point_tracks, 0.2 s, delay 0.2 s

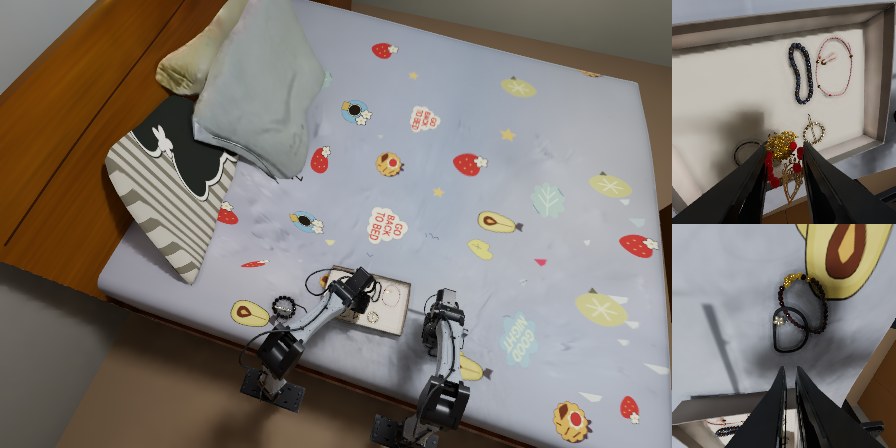R 315 382 1249, -2 49 87, -28 83 -48, 13. L 82 275 1286, 29 31 90, 87 30 -38, 36. Camera 1375, 0 -43 -90
0: (437.6, 327.3, 1.145)
1: (429.1, 331.3, 1.257)
2: (427.6, 340.7, 1.241)
10: (350.6, 298.0, 1.178)
11: (366.5, 305.5, 1.276)
12: (352.1, 299.4, 1.297)

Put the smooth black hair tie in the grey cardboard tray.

0: (438.2, 326.4, 1.133)
1: (429.7, 328.7, 1.247)
2: (427.8, 338.2, 1.233)
10: (353.0, 296.7, 1.172)
11: (368.8, 303.1, 1.271)
12: (355.4, 297.7, 1.291)
